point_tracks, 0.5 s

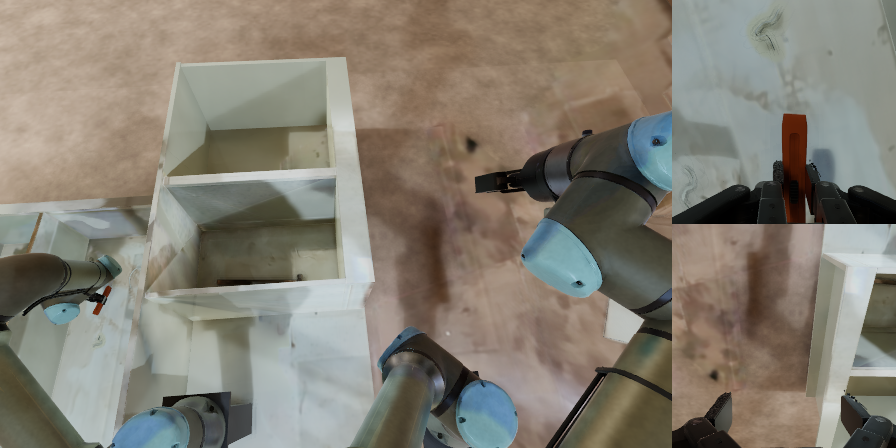R 303 -71 629, -5 -1 100, -100 8 -5, 88. L -879 284 1294, 1 43 90, -97 -21 11, 20. Camera 1402, -1 -43 -90
0: (546.8, 176.4, 0.509)
1: (532.3, 182.8, 0.631)
2: (474.5, 187.1, 0.626)
10: (78.3, 291.8, 1.186)
11: (95.6, 298.9, 1.296)
12: (105.1, 301.3, 1.292)

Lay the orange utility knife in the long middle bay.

10: (80.0, 301.4, 1.202)
11: (99.1, 308.1, 1.312)
12: (103.9, 309.4, 1.309)
